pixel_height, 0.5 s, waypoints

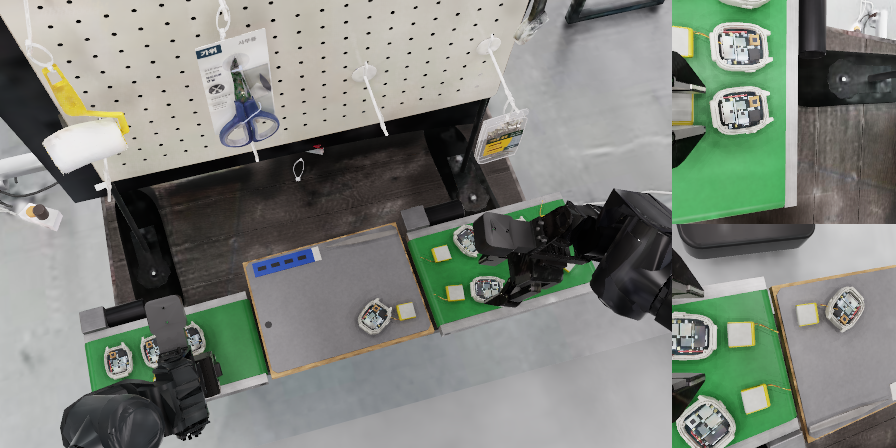R 237 1033 377, -42 91 -2, -5 0 100, 57. L -219 1108 265, -12 90 42, 96 0 28, 26. Camera 1198, 0 91 42, 100 0 0

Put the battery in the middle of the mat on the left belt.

R493281165500500500501 L196370076500500500512
